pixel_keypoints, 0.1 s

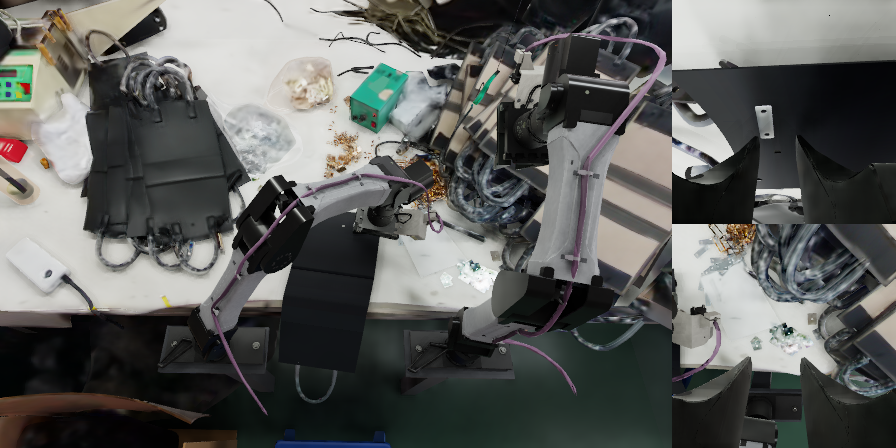R 309 -112 729, 2 -1 100, 100 1 -2, 36. L 56 5 965, -5 35 93, -18 92 -36, 27. Camera 913, -1 -46 -89

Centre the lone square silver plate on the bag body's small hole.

R702390500657407500685407500 L514466468512515470510482473
